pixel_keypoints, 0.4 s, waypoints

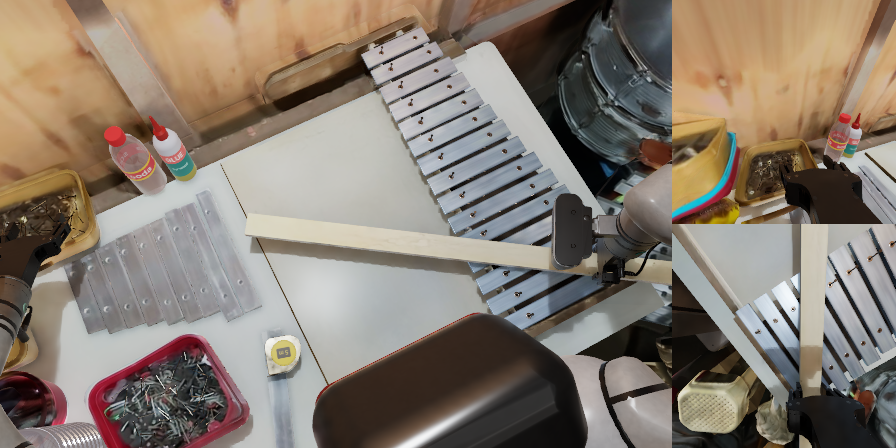R 422 63 851, 20 31 93, 11 -95 29, 37. L -444 6 787, -17 -60 78, 98 -20 6, 64. Camera 907, 0 -29 -96

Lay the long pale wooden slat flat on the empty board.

R795518461771560473771541460
